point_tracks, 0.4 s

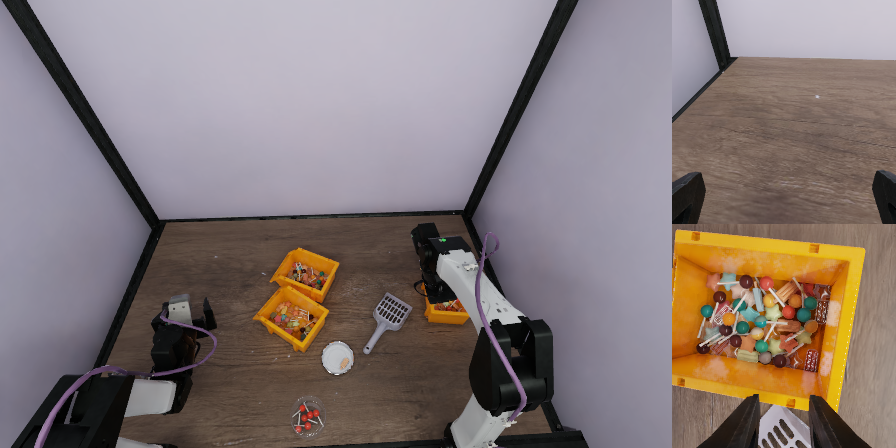R 277 182 836, 35 50 79, 7 83 -56, 25. L -393 217 838, -26 -55 79, 97 -15 21, 87. Camera 873, 1 -66 -75
0: (436.4, 275.9, 0.741)
1: (438.7, 284.7, 0.848)
2: (443.1, 300.8, 0.823)
10: (182.2, 344.2, 0.743)
11: (209.2, 301.6, 0.850)
12: (166.1, 309.8, 0.827)

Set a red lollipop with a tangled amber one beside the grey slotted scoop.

0: (435.8, 275.3, 0.738)
1: (440.4, 278.5, 0.847)
2: (444.4, 295.6, 0.826)
10: (182.2, 344.2, 0.743)
11: (209.2, 301.6, 0.850)
12: (166.0, 309.9, 0.827)
